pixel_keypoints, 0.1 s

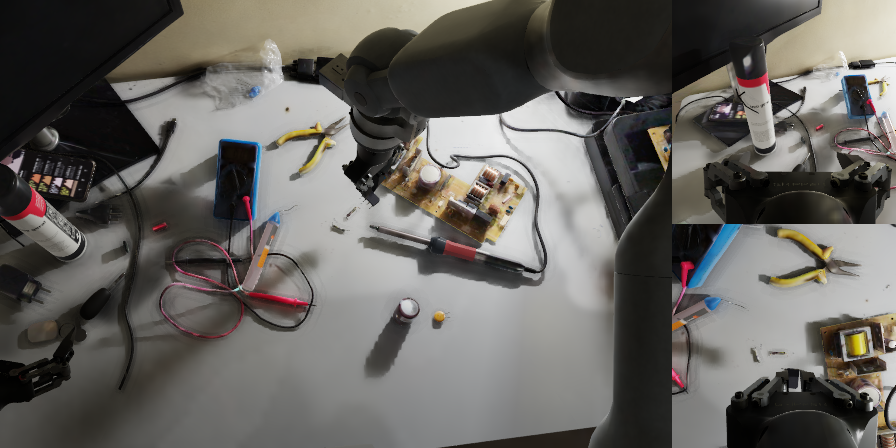R 49 -50 1010, -3 40 92, 70 -64 30, 14. L -377 121 835, 10 -56 82, 99 16 -1, 102. Camera 999, 0 -34 -94

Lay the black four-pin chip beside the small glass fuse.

R510390511502455511511442508 L152753500251655500153632500
